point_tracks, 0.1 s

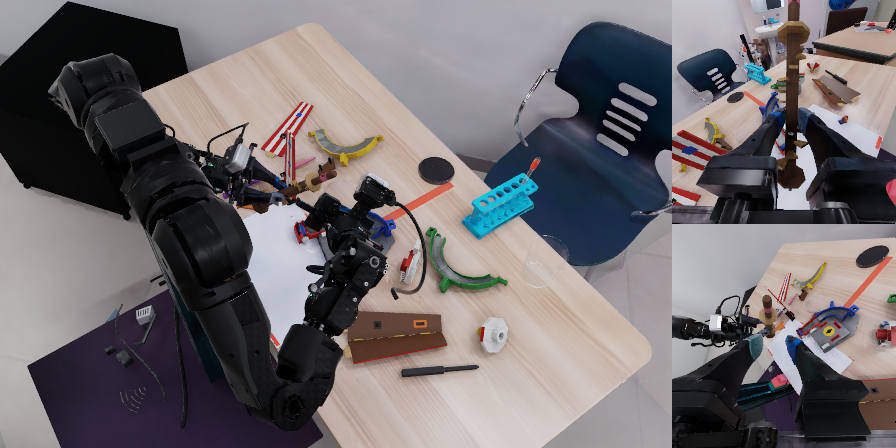R -9 -33 1030, -21 -44 87, 79 45 42, 29. L -99 -58 1154, 96 29 5, -23 87 -44, 14. Camera 1094, 1 -57 -82
0: (346.9, 237.2, 0.926)
1: (318.9, 197.3, 1.020)
2: (342.0, 210.7, 1.041)
10: (221.3, 174.5, 1.148)
11: (280.7, 200.8, 1.147)
12: (285.6, 185.4, 1.162)

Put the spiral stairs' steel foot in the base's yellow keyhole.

0: (349.3, 226.9, 0.930)
1: (317.8, 186.7, 1.020)
2: (340.5, 200.3, 1.043)
10: (221.2, 174.6, 1.148)
11: (281.7, 197.6, 1.150)
12: (284.6, 188.6, 1.159)
